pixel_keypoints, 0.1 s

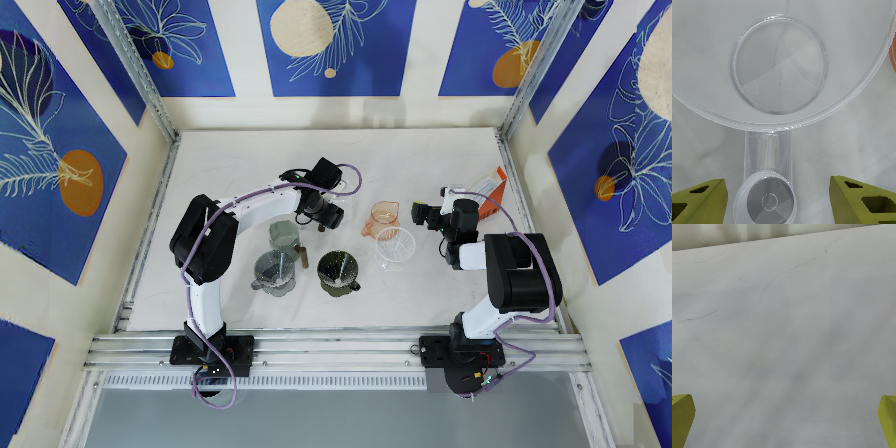R 282 -54 1045, -13 -54 83, 99 0 15, 93. L -27 -24 1033, 22 20 96, 85 45 -28, 50. Camera 950, -2 -52 -85

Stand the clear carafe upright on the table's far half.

R615506500 L478473507494492512485485501
